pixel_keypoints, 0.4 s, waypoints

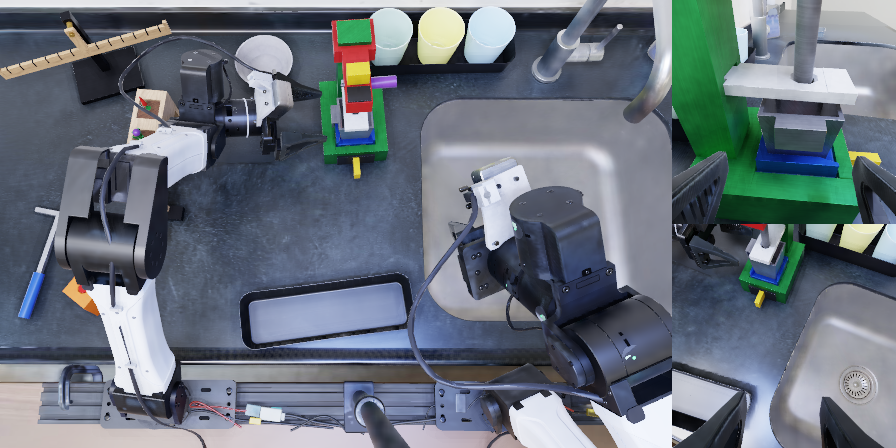R 160 0 646, -23 -36 90, 93 -36 9, 43. L -30 -168 870, 98 -6 20, 11 96 -24, 74. Camera 885, 0 -24 -97

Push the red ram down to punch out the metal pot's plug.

R686551499612496499651473497 L396349412488365419465273419
